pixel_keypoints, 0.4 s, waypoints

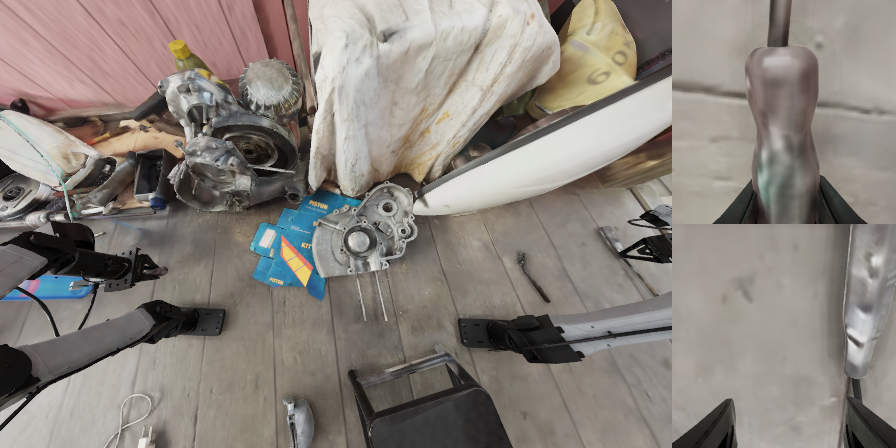R 841 79 527, -2 34 94, 99 -12 6, 54. L -544 147 560, 5 38 92, -25 -89 38, 27. Camera 612, -2 -34 -94

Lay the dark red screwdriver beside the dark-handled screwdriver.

R866516332760528362782522391 L304534407346544419344555437
